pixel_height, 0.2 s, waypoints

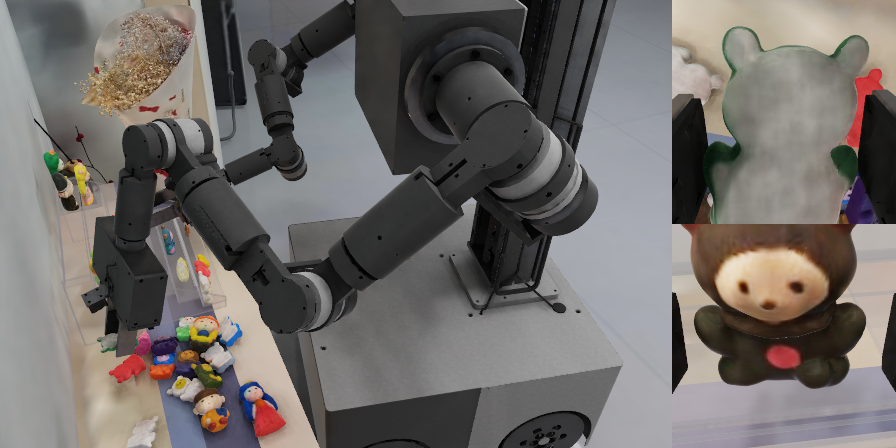R -376 749 996, -91 33 -26, -27 1 96, 57. L -314 682 608, -25 95 -18, -56 1 83, 40. Base. Head 0 55. Camera 829, 0 62 79, 100 0 0

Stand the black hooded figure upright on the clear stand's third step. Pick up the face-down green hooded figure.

R152210086500500500499 L120337146500500500496 B500500500 E500499
